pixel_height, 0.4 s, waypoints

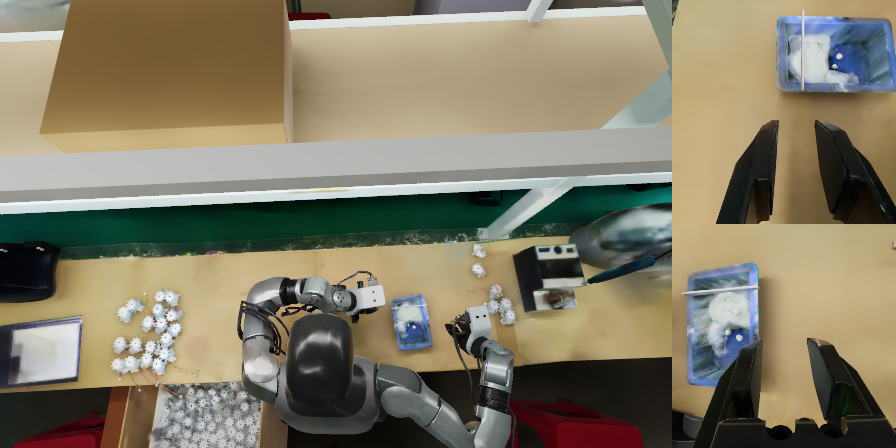R 301 1046 85, -31 81 50, 95 29 11, 30. L 94 1033 141, 66 75 5, 10 -2 -99, 23. Camera 1141, -1 94 33, 100 1 0

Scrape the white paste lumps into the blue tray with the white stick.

done
